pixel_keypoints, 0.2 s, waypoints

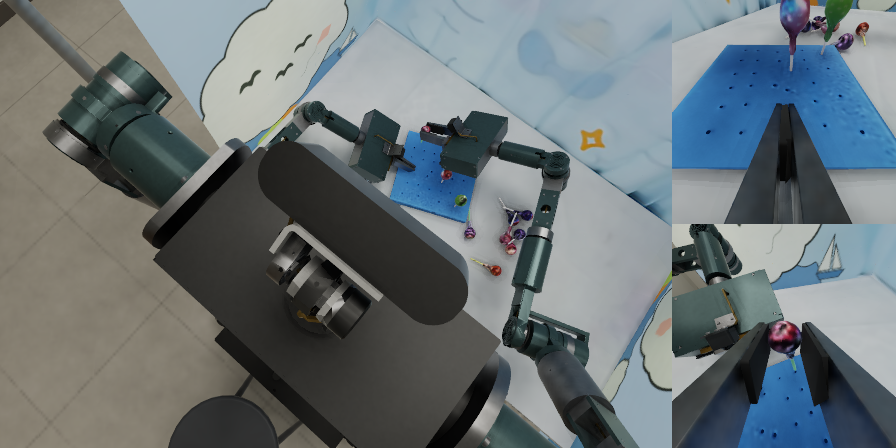R 218 -216 964, -76 -34 55, 58 -73 36, 23. L 184 -144 1040, 81 37 45, -29 93 -23, 0. Camera 1006, 0 -24 -97

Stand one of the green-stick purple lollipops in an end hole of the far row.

R636384524584374520591359517 L536383500
